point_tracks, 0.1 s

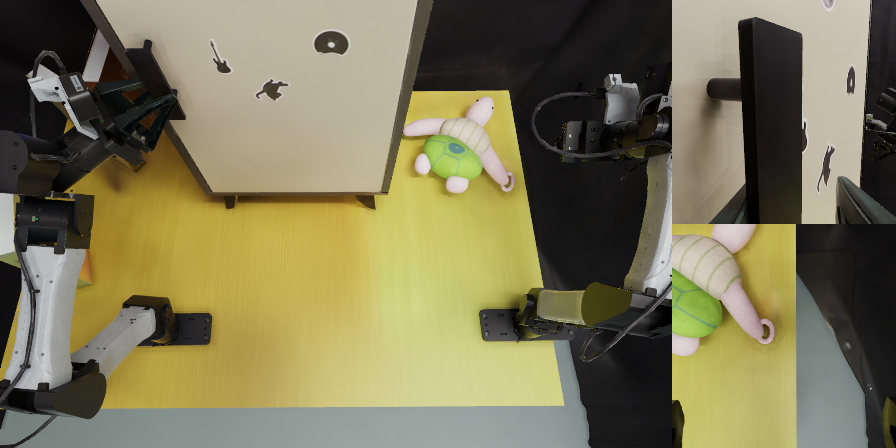R 456 -146 816, -2 -12 99, 100 -1 2, 98. L -234 -176 598, 81 -58 -4, 54 77 -34, 37. Camera 1014, -1 -37 -93
0: (630.3, 139.9, 0.697)
1: (553.8, 144.3, 0.815)
2: (617.9, 143.8, 0.818)
10: (89.1, 145.0, 0.602)
11: (169.2, 107.1, 0.588)
12: (152.1, 78.3, 0.608)

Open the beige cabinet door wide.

10: (90.4, 156.1, 0.604)
11: (169.0, 113.9, 0.592)
12: (149.9, 86.7, 0.611)
